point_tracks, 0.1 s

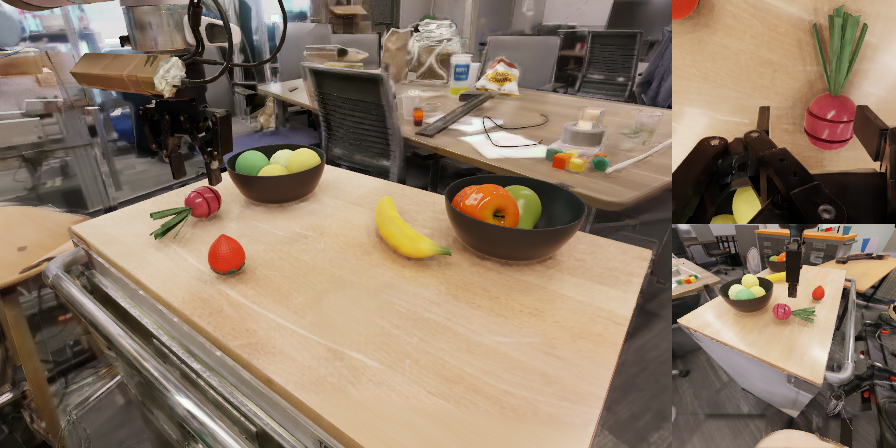R -199 -69 587, 4 88 47, -90 -16 39, 62. Camera 292, -3 -88 -47
0: (178.9, 90.3, 0.531)
1: (220.4, 180.0, 0.571)
2: (176.3, 173.2, 0.603)

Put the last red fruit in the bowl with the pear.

0: (181.3, 88.4, 0.486)
1: (227.8, 186.0, 0.527)
2: (174.2, 178.3, 0.558)
